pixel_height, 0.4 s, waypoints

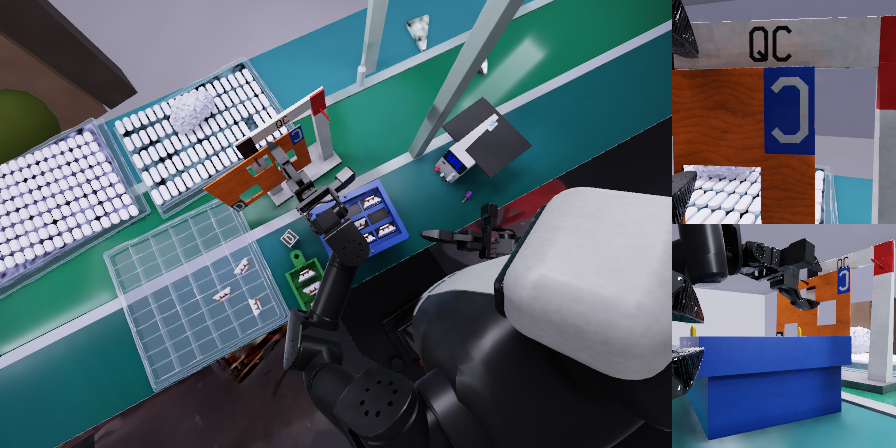R 274 814 126, -99 0 16, 0 100 0, 20. L -173 676 335, -60 11 79, 7 99 -9, 88. Camera 927, 0 98 19, 100 0 0

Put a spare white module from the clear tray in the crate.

R425234113500500500501 L277157250499500500501
